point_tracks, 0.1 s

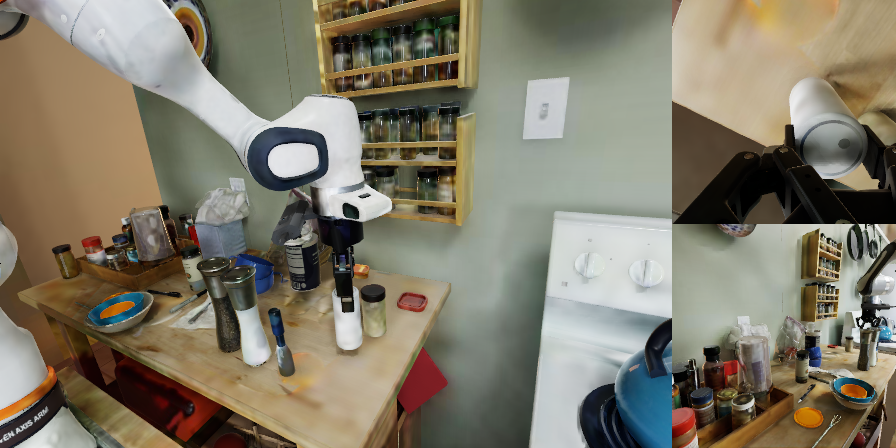R 20 133 629, 8 94 32, 4 -33 94, 48. Camera 467, -9 -94 -32
0: (342.1, 235.9, 0.591)
1: (347.0, 308.9, 0.597)
2: (347.4, 288.8, 0.662)

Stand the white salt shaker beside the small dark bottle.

0: (326.7, 232.2, 0.564)
1: (332.6, 302.1, 0.589)
2: (333.6, 293.2, 0.616)
